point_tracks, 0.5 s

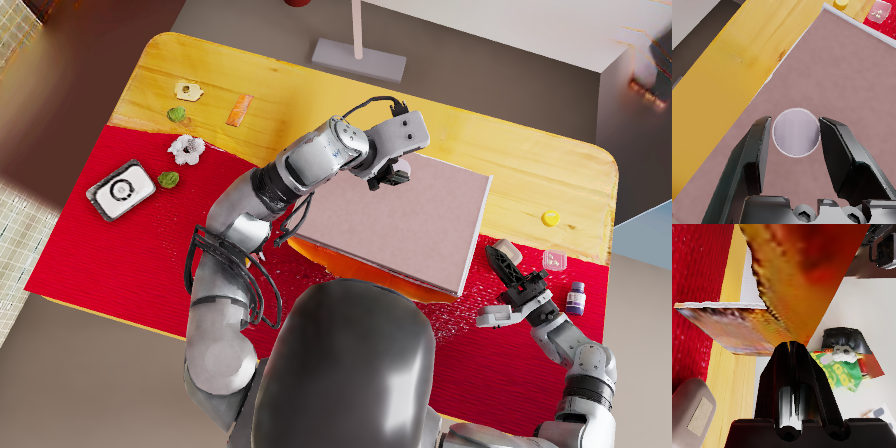R 254 44 712, -55 -79 28, 1 -34 -94, 0. L 102 -89 683, 63 7 78, 25 93 -29, 37. Camera 787, -1 -31 -95
0: (541.3, 313.2, 0.679)
1: (489.3, 252.9, 0.722)
2: (493.6, 249.4, 0.703)
10: (355.6, 151.7, 0.590)
11: (406.2, 183.4, 0.675)
12: (395.7, 151.2, 0.692)

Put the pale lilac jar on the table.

0: (541.2, 313.2, 0.679)
1: (489.3, 252.8, 0.722)
2: (493.5, 249.3, 0.703)
10: (351.1, 147.8, 0.577)
11: (400.2, 171.1, 0.667)
12: (396.4, 159.7, 0.673)
